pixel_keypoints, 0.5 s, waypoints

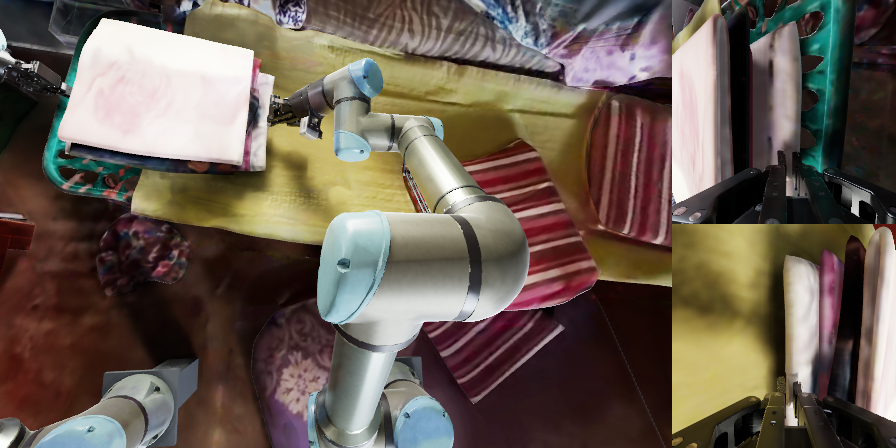R -170 -275 841, -77 6 63, -63 -18 -75, 9. L -643 -318 779, 61 19 77, -79 6 61, 9. Camera 836, 11 -17 -98

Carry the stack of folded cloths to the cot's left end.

R469324498444350508428338489 L170264501236311509242301492
